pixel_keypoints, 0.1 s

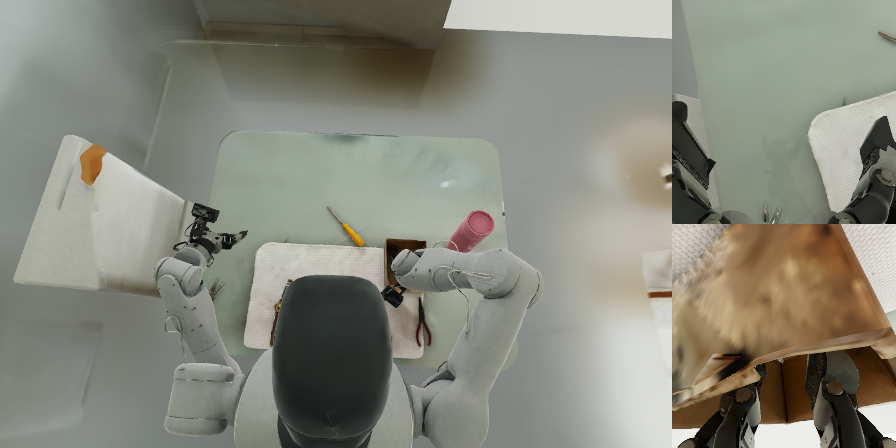R 233 148 1317, 9 11 99, -79 -59 14, 33. L -332 2 1191, 28 -53 80, 94 30 -13, 121. Camera 1336, 0 -35 -94

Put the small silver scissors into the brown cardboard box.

R574561463578569466562551467
